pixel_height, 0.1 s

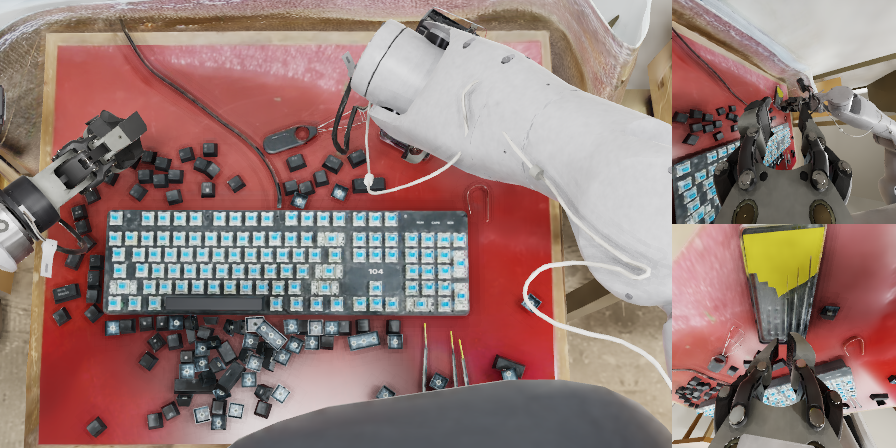R 91 976 336, 7 99 12, 85 1 -52, 10. L -215 827 292, 68 20 70, 40 -91 -13, 35. Camera 1005, 0 97 22, 100 0 0

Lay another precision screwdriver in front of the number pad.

R409138025500500500499 L130129178500500500501
